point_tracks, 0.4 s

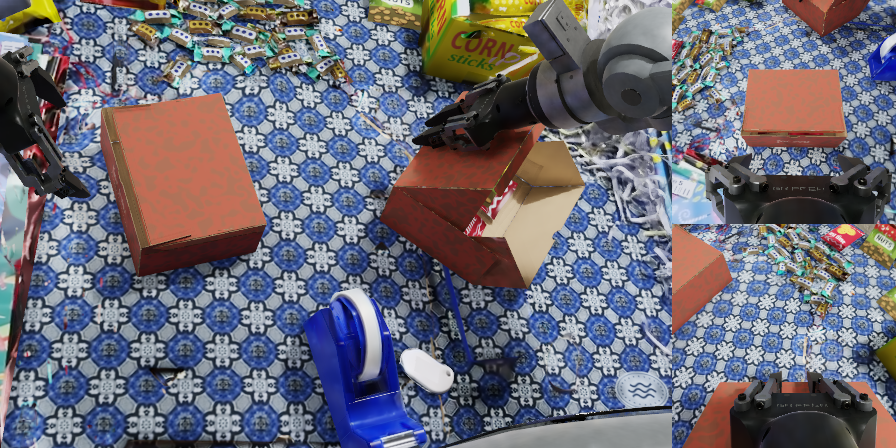R 103 -108 1008, -62 12 77, 52 -68 52, 30. L -244 -70 818, 26 30 92, 33 86 -38, 101. Camera 855, 25 -47 -85
0: (505.3, 108.1, 0.915)
1: (415.1, 144.3, 0.995)
2: (435.3, 117.7, 1.021)
10: (-1.5, 93.3, 0.708)
11: (91.7, 204.7, 0.795)
12: (63.2, 97.7, 0.841)

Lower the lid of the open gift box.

0: (507.6, 102.3, 0.906)
1: (417.1, 140.8, 0.986)
2: (437.4, 113.9, 1.012)
10: (-1.3, 93.3, 0.709)
11: (91.8, 205.1, 0.795)
12: (63.4, 97.6, 0.842)
